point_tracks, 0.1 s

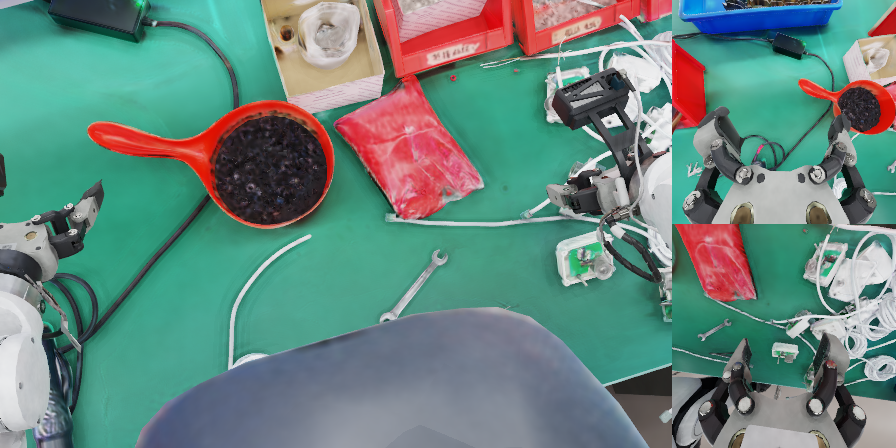R 285 -53 926, -19 -16 97, 91 -39 11, 90. L -310 -32 844, -7 -67 74, 99 -11 0, 120. Camera 1042, 0 -19 -98
0: (647.0, 189.6, 0.810)
1: (544.7, 195.6, 0.919)
2: (630.4, 158.2, 0.932)
10: (9.9, 276.7, 0.756)
11: (103.2, 185.5, 0.844)
12: (-31.9, 200.4, 0.844)

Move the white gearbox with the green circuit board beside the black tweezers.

0: (644.6, 201.9, 0.814)
1: (549.0, 213.1, 0.927)
2: (630.5, 179.4, 0.938)
